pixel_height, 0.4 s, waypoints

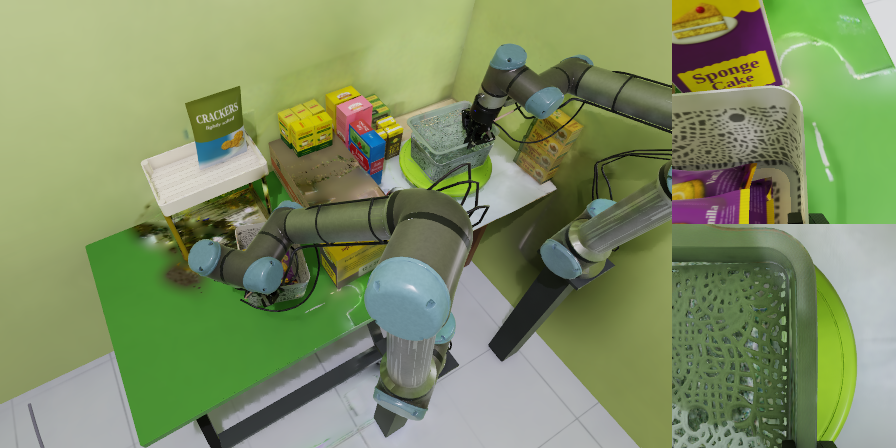R 400 891 976, -5 99 11, 43 12 -90, 13. L -155 1038 562, 39 89 23, 27 13 -95, 4. Camera 1144, 0 80 60, 100 0 0

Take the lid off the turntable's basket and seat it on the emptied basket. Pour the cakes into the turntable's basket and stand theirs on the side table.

R479118393498529500487 L279289106500500500496
